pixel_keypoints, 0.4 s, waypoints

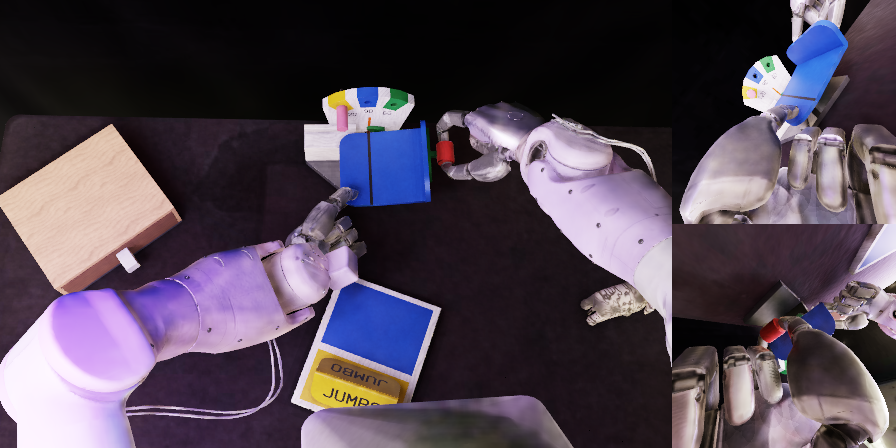R 168 -106 1069, -47 28 83, 0 95 -32, 30, tips -57 -75 197, -51 -111 197, -28 -77 100, -9 -79 93, 10 -87 83. L 25 -46 1061, 69 -68 26, 0 35 93, 5, tips -43 88 191, -43 101 190, -23 75 103, -3 77 97, 16 85 87. Camera 1050, 0 -33 -95

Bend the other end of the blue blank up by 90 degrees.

R662326458606364460608392465t500500500i500501500m500500500 L461536500517458498517450502i500500500
